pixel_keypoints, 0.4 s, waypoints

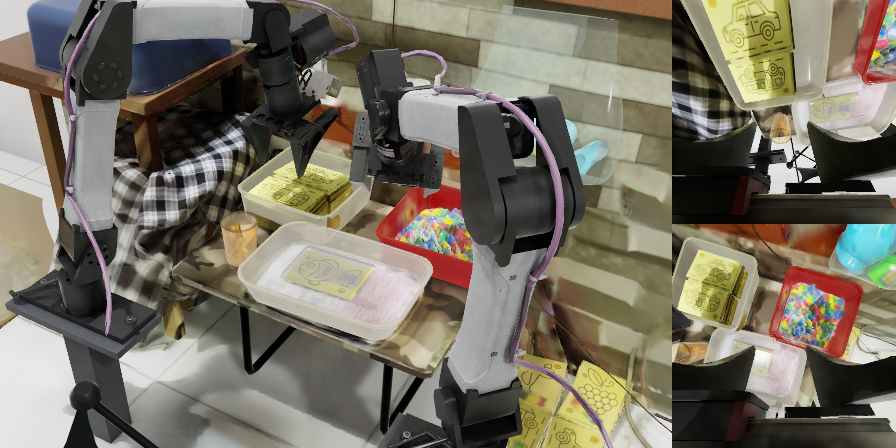R 94 -60 1096, 15 14 98, 98 12 -17, 82. L -88 -106 1196, 16 70 69, 78 34 -52, 82. Camera 721, 1 -83 -55

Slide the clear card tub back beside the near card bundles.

R558417483528437485599450484 L409312459452418462403388465
